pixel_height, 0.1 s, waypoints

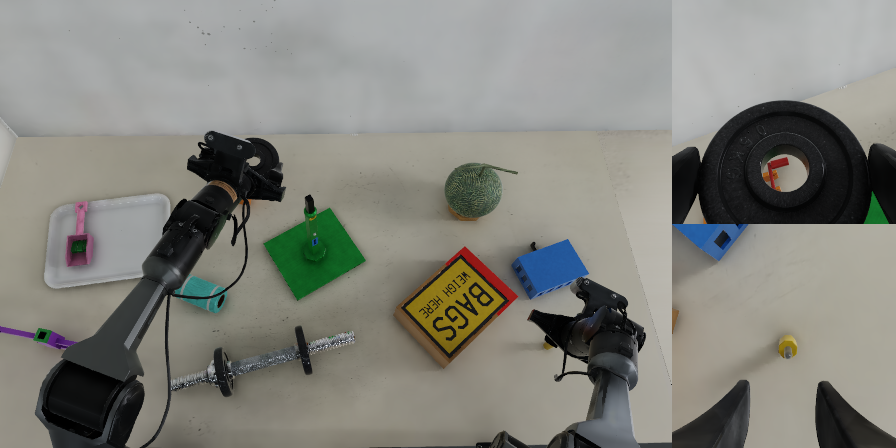R 415 937 214, 11 98 18, 87 -1 -50, 36. L -148 776 493, 22 54 81, 94 10 -32, 94. Camera 1046, 0 90 43, 100 0 0

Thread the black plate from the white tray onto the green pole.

R566340101496502503499 L272166291501501501459
